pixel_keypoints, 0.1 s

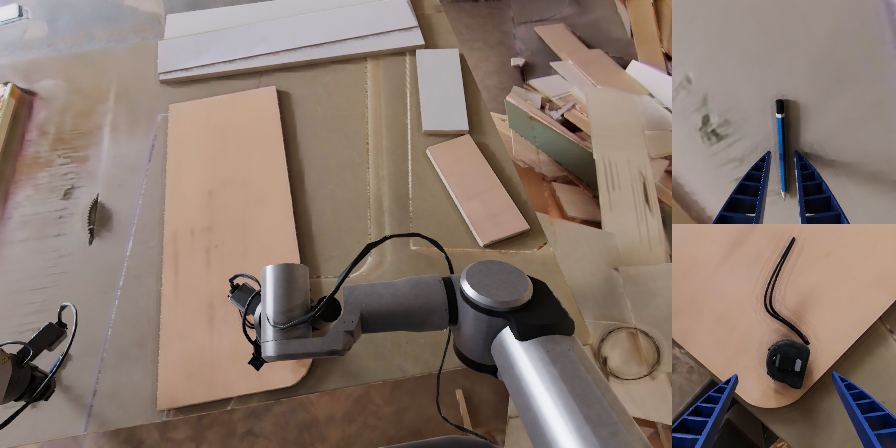R -110 222 785, -18 34 92, 60 -70 37, 93. L -629 333 848, -19 35 92, 90 44 2, 23. Camera 882, -6 -46 -89

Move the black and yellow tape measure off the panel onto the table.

R449658500427699501462633498 L179731497220738498200723498
